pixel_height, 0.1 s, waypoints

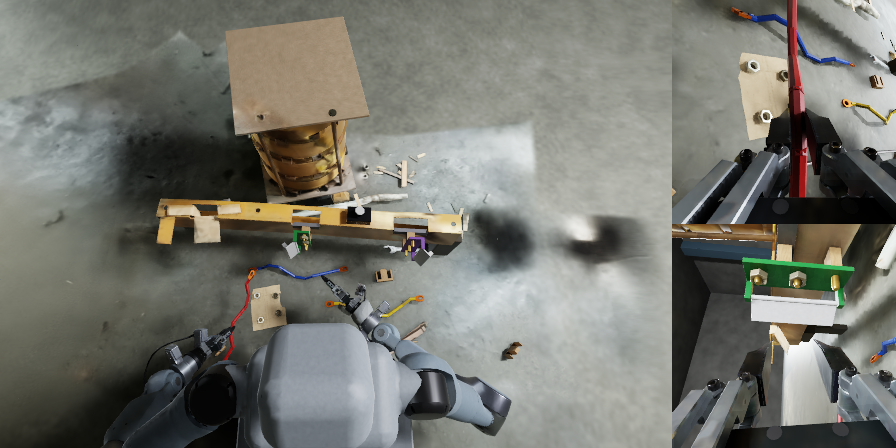R -29 1250 272, -73 2 69, 11 99 9, 36. L -372 1363 109, 49 60 63, 80 -60 -5, 12. Camera 1546, 1 93 36, 100 -1 0

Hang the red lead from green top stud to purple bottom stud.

R327286317501481494499 L250323224501518465488
